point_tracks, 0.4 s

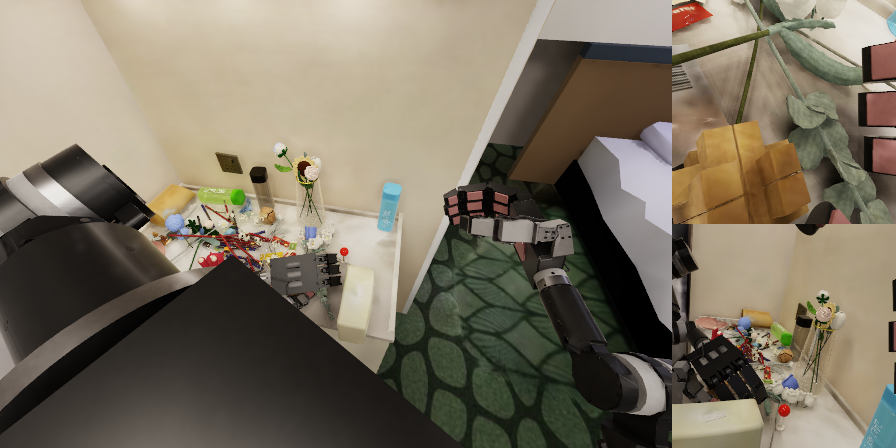R 251 -10 549, -59 -81 -1, 2 -3 100, 83, tips -31 89 164, -3 175 199, -8 200 174, -6 219 146. L -57 205 885, 60 77 23, -63 63 -45, 55, tips -22 -99 156, -23 -154 167, -30 -176 143, -30 -193 115. Base. Head 39 49. Camera 819, 0 -66 -75
0: (494.3, 267.0, 0.550)
1: (472.2, 219.4, 0.498)
2: (449.9, 218.9, 0.600)
3: (-0.031, 0.089, 0.164)
4: (-0.003, 0.175, 0.199)
5: (-0.008, 0.200, 0.174)
6: (-0.006, 0.219, 0.146)
10: (295.0, 259.6, 0.858)
11: (310.6, 295.3, 0.868)
12: (325.9, 278.4, 0.902)
13: (-0.022, -0.099, 0.156)
14: (-0.023, -0.154, 0.167)
15: (-0.030, -0.176, 0.143)
16: (-0.030, -0.193, 0.115)
base: (0.000, 0.000, 0.000)
head: (0.680, 0.850)

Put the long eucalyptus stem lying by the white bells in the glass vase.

0: (494.2, 267.0, 0.550)
1: (472.0, 219.3, 0.498)
2: (449.8, 218.9, 0.600)
3: (-0.031, 0.088, 0.164)
4: (-0.003, 0.175, 0.198)
5: (-0.009, 0.199, 0.174)
10: (296.5, 258.0, 0.872)
11: (311.3, 294.4, 0.868)
12: (326.8, 278.7, 0.905)
16: (-0.029, -0.194, 0.115)
base: (0.000, 0.000, -0.001)
head: (0.678, 0.849)
